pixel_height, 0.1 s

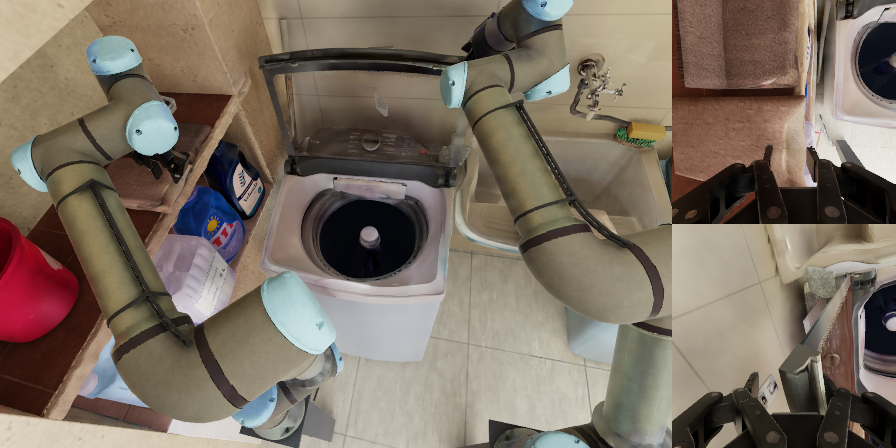R 243 576 838, -26 76 60, -46 45 -77, 71. L -469 584 551, -24 97 5, 94 25 -21, 41. Camera 1047, -11 83 55, 99 13 0

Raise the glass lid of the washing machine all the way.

R460062471500500501499 L167176463500500500501
